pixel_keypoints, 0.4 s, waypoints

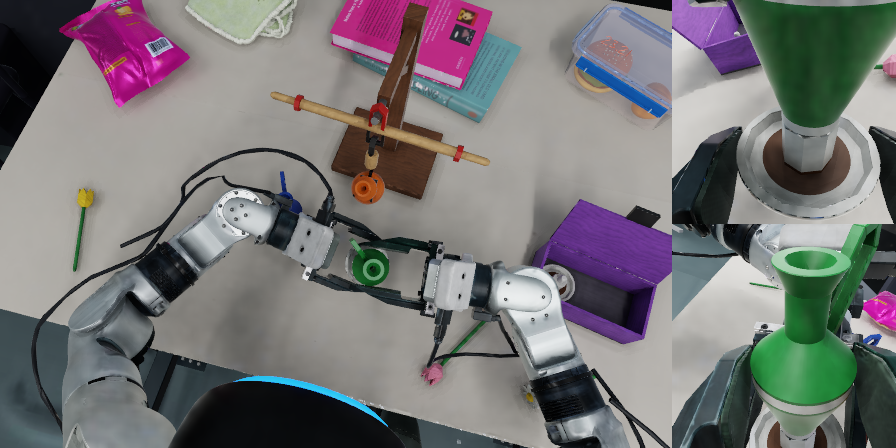R 38 49 552, -98 -15 14, 16 -99 6, 42. L 42 52 618, 90 38 18, -39 92 -1, 56. Camera 693, 0 -37 -93

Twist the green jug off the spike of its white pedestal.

R644602478531590477542528475 L442515511524587511538521512
